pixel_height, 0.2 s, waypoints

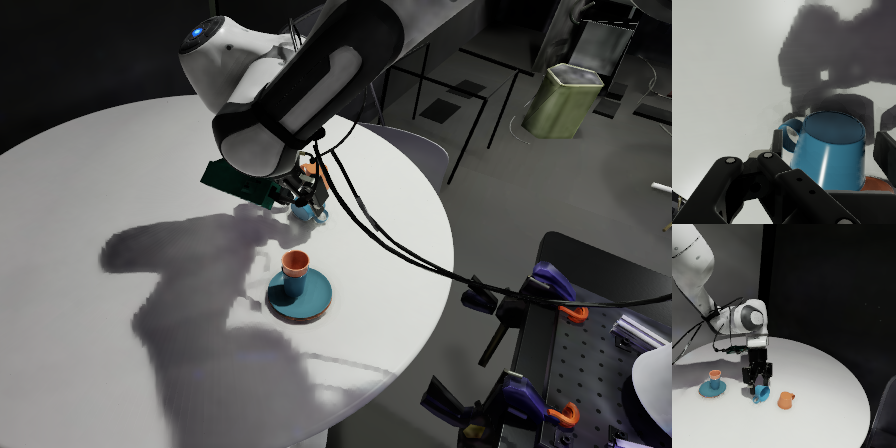R -12 489 574, 37 91 20, -78 19 59, 69. Camera 519, 7 68 73, 100 -10 0

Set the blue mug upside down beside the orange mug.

R304206032513495493504
